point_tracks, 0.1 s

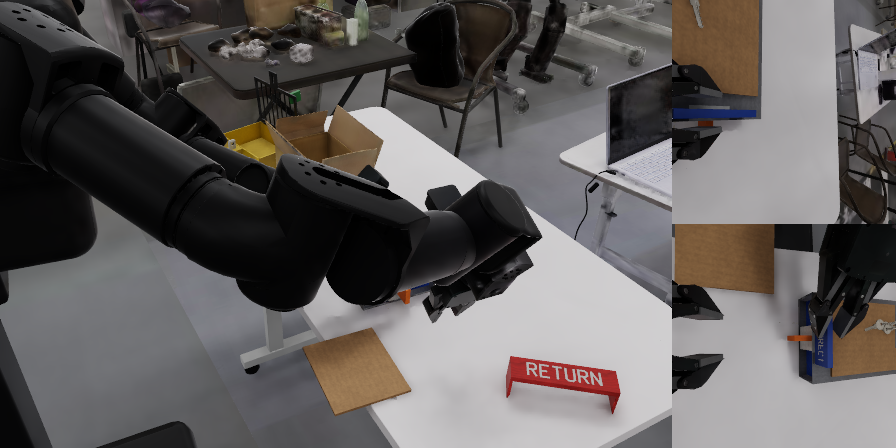R 170 133 977, -15 53 83, 93 -21 31, 35. L 96 71 1104, 70 38 60, 38 51 -77, 30. Camera 761, 0 -83 -56
0: (469.7, 272.9, 0.877)
1: (428.9, 313.2, 0.968)
2: (459.4, 304.3, 0.985)
10: (342.9, 239.1, 1.032)
11: (396.4, 271.8, 1.084)
12: (383.9, 256.0, 1.123)

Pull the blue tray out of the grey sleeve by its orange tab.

0: (469.7, 272.8, 0.877)
1: (429.1, 313.1, 0.968)
2: (459.1, 304.4, 0.985)
10: (347.2, 239.9, 1.035)
11: (400.7, 272.1, 1.088)
12: (388.0, 255.9, 1.127)
